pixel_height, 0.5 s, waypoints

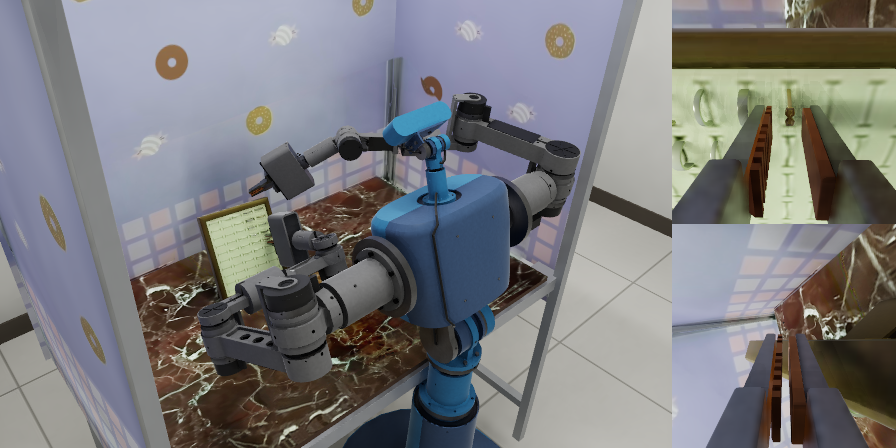R -220 866 1421, -86 50 -12, 49 87 6, 3. L -176 966 1341, -52 48 70, 25 88 -41, 13. Camera 1108, 0 56 83, 100 0 0

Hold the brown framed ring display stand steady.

R254194234500499500499 L269239138500500500499
